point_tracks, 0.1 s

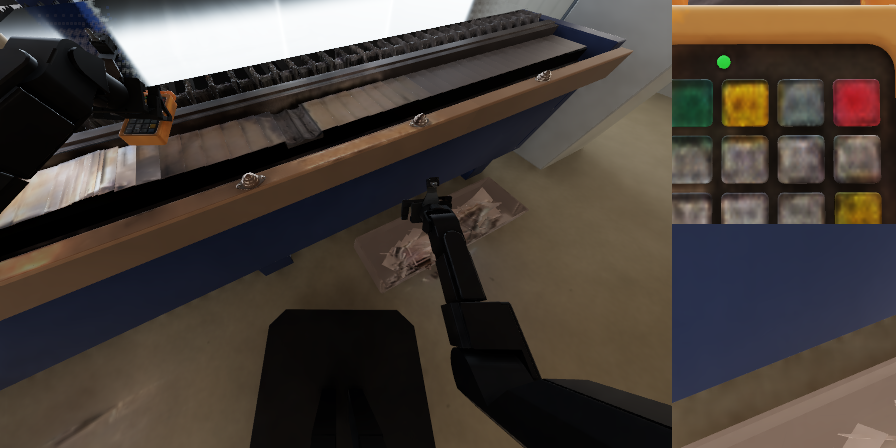R 283 -76 639, 6 -47 88, 99 -8 -11, 99. L -456 -263 459, -17 -8 98, 98 -7 16, 80. Base. Camera 295, 0 -50 -87
0: (433.5, 216.8, 0.533)
1: (401.4, 203.2, 0.645)
2: (437.8, 199.9, 0.632)
10: (95.2, 84.1, 0.341)
11: (172.0, 116.4, 0.467)
12: (125.2, 115.7, 0.451)
base: (0.000, 0.000, 0.000)

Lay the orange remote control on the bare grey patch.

10: (114.3, 79.0, 0.342)
11: (177.7, 112.4, 0.464)
12: (150.6, 112.4, 0.456)
